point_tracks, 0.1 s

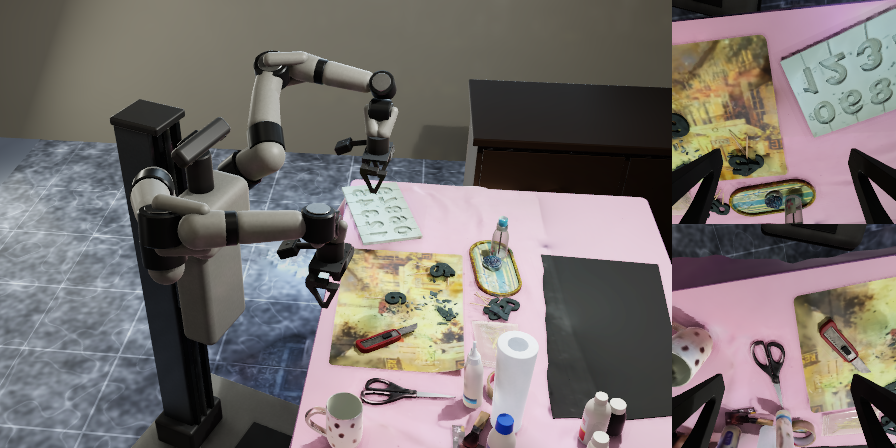R -11 138 1664, 0 83 56, 28 -54 79, 89. L 107 -114 2069, 1 82 57, 22 -55 80, 89. Base. Camera 1285, 0 -83 -56
0: (330.3, 243.2, 1.596)
1: (323.0, 306.1, 1.620)
2: (337.7, 274.3, 1.707)
10: (378.1, 139.6, 2.001)
11: (380.7, 169.8, 2.113)
12: (373.0, 191.2, 2.025)
base: (0.000, 0.000, 0.000)

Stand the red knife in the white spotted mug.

0: (330.2, 243.3, 1.596)
1: (323.0, 306.1, 1.620)
2: (337.7, 274.3, 1.707)
10: (378.1, 139.6, 2.001)
11: (380.8, 169.8, 2.113)
12: (373.1, 191.3, 2.025)
base: (0.009, -0.001, -0.010)
